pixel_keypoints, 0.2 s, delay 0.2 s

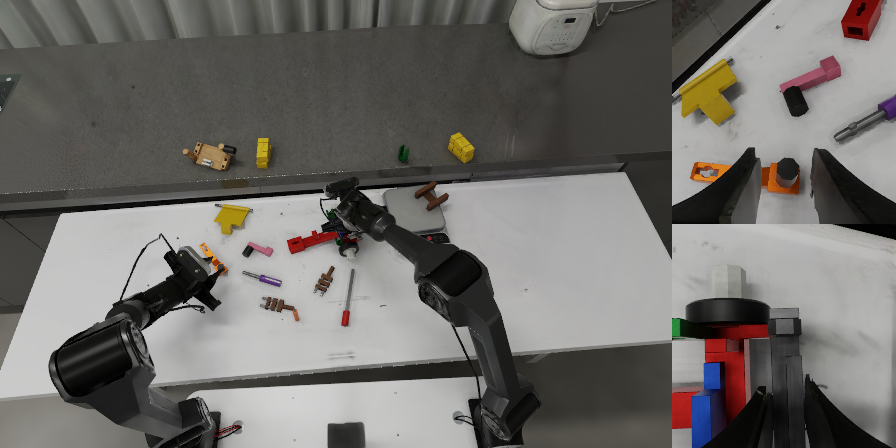R 48 -1 1041, 5 15 99, 95 -31 0, 17. L -283 101 951, 40 -31 86, 69 72 -6, 27. Camera 933, -2 -53 -85

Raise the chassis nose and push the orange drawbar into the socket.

R518489503515503502522499502 L349592494387570506367553504
